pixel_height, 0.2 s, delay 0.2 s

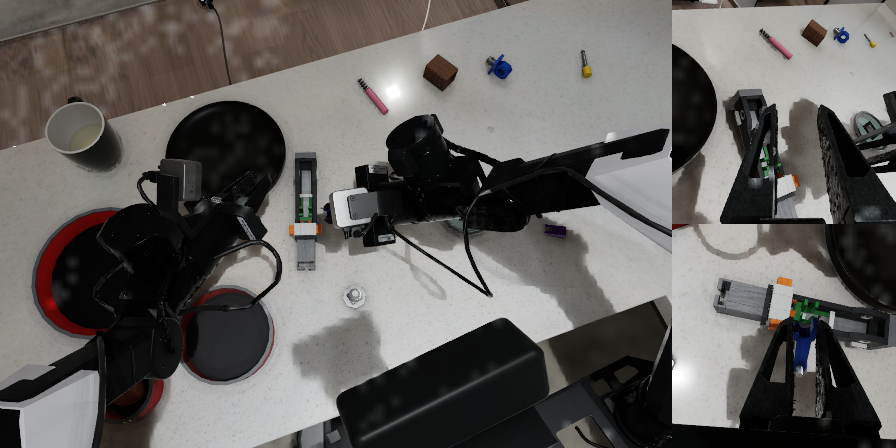R -2 607 222, -77 63 11, -11 -30 95, 12. L -101 548 244, 48 27 83, 83 -46 -33, 23. Camera 718, 0 95 32, 100 0 0

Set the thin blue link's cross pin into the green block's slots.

R323205110488503530488 L258181170500500500501
